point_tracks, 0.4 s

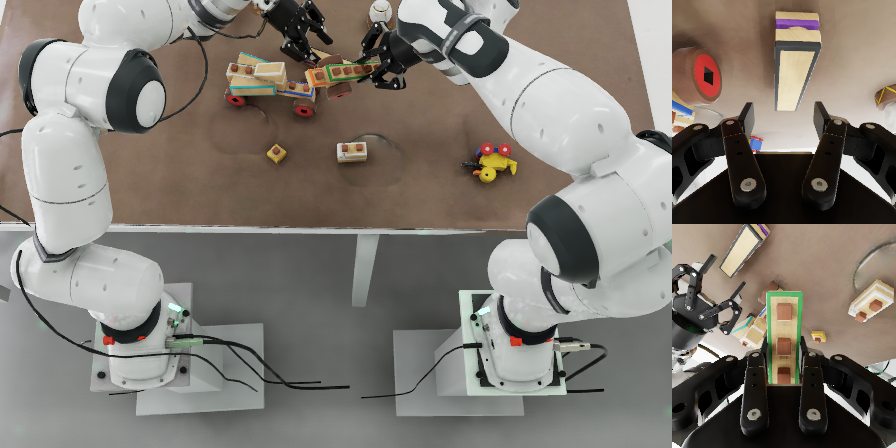R 51 -310 1171, -65 17 74, 31 95 5, 32. L -28 -396 1326, 67 48 56, 35 -88 33, 58. Camera 1153, 0 -36 -93
0: (404.5, 47.4, 1.081)
1: (357.1, 58.8, 1.170)
2: (365.0, 83.5, 1.172)
10: (286.1, 15.6, 1.258)
11: (329.8, 38.2, 1.339)
12: (317.6, 64.8, 1.313)

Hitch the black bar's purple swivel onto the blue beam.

0: (407.5, 49.9, 1.082)
1: (363.4, 68.2, 1.173)
2: (366.6, 77.9, 1.174)
10: (286.3, 15.5, 1.260)
11: (329.5, 38.4, 1.342)
12: (317.4, 64.7, 1.316)
